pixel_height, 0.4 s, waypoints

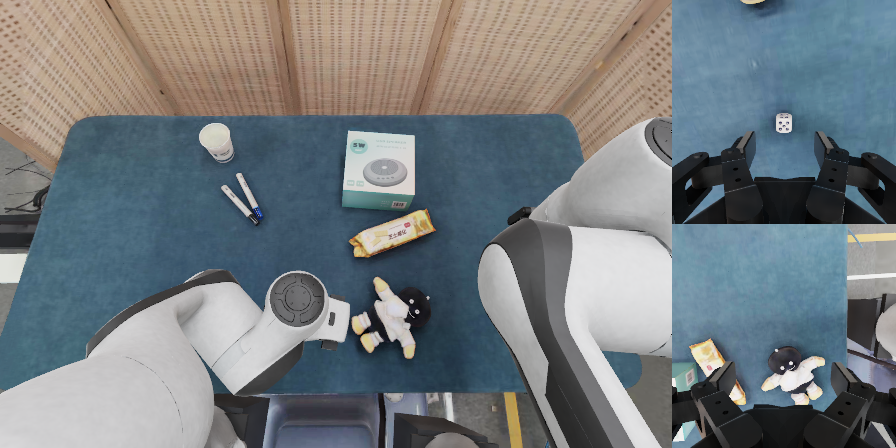R 262 551 138, 2 100 -3, -9 -3 -100, 85. L -87 787 95, -12 99 3, -17 1 -99, 52. Camera 851, 0 93 37, 100 0 0

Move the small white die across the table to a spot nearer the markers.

L297324024499502499499
